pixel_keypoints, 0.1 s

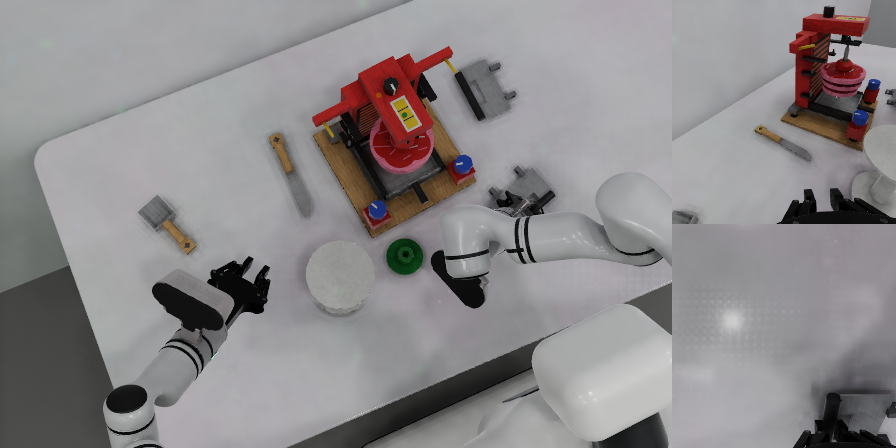R 308 -20 1448, 44 -17 88, -65 -74 18, 13. L -118 66 1328, 37 -50 78, 88 47 -11, 20. Camera 1420, 0 -23 -97

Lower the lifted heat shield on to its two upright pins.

R674498491699487492689471491 L381639500430577500408559500
